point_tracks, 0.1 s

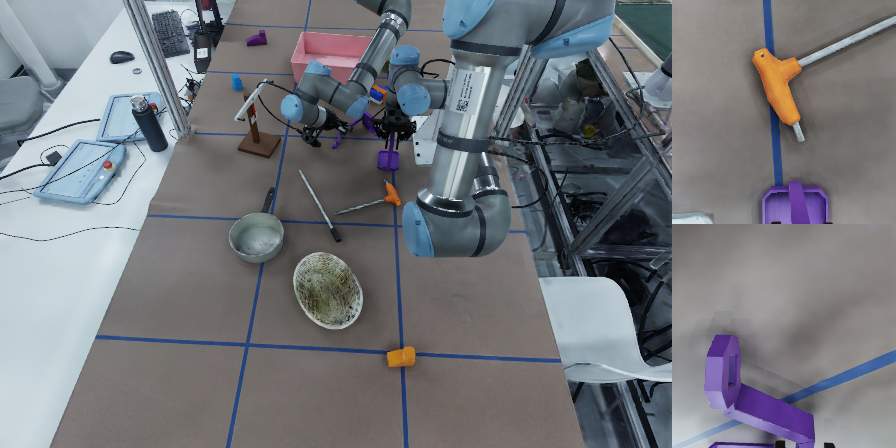R 41 -364 1485, 59 -1 81, -64 -62 45, 29. L 182 -259 1291, 0 59 81, -99 -9 7, 30. Camera 1015, 0 -59 -81
0: (327.7, 120.2, 1.387)
1: (351.3, 130.2, 1.473)
2: (342.7, 123.4, 1.496)
10: (396.4, 114.6, 1.194)
11: (384.1, 143.8, 1.293)
12: (399.5, 145.1, 1.289)

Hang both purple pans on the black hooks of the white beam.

0: (328.6, 120.6, 1.390)
1: (349.5, 128.6, 1.483)
2: (346.1, 125.9, 1.492)
10: (396.5, 116.4, 1.198)
11: (388.9, 145.8, 1.296)
12: (395.0, 146.3, 1.295)
